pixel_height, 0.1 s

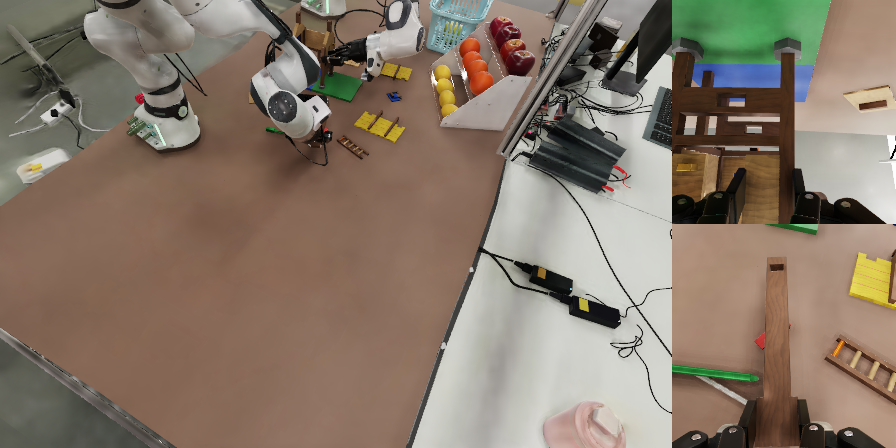R -12 811 901, 22 79 57, 97 -13 -19, 32. L 14 730 1261, -84 42 34, -38 0 -93, 37. Camera 862, 5 82 58, 100 -6 0

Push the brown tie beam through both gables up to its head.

R308128092499501510489 L327057132500500500488
